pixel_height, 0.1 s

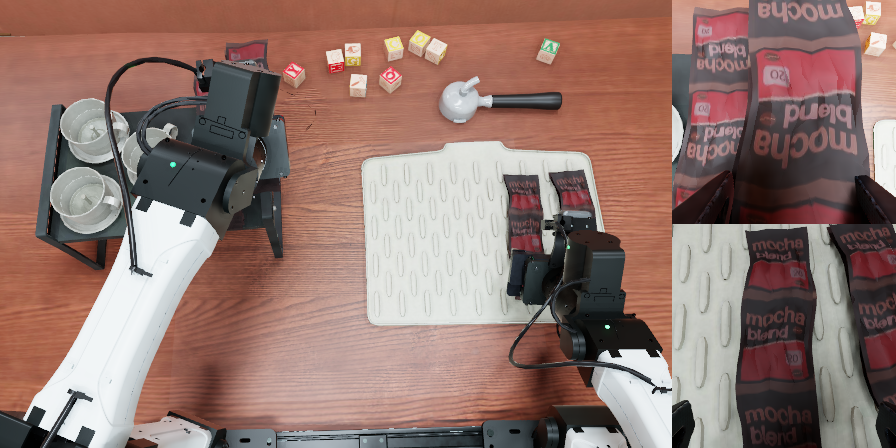R 292 818 247, 4 77 64, 100 -1 -6, 86. L -127 617 348, -6 78 63, 100 0 10, 54. Camera 895, -3 94 35, 100 3 0

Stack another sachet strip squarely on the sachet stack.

R539261057498498500501 L234145269499501500459
